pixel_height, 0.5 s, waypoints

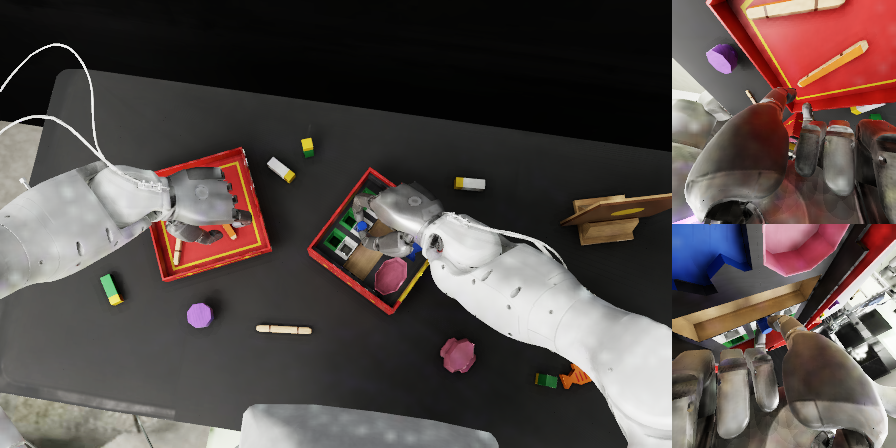R 41 973 183, -50 86 -7, 14 0 -99, 13, tips -45 -84 192, -43 -104 193, -26 -77 96, -8 -80 90, 10 -87 79. L -179 955 176, 8 99 -11, 83 0 56, 20, tips -45 81 192, -44 108 192, -25 79 99, -6 81 93, 14 87 84. Camera 1030, 0 98 19, 100 0 0

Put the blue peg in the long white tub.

R364212174500500499487t500500500i500500500r500500500 L227229075500500500502t500500500i500499500
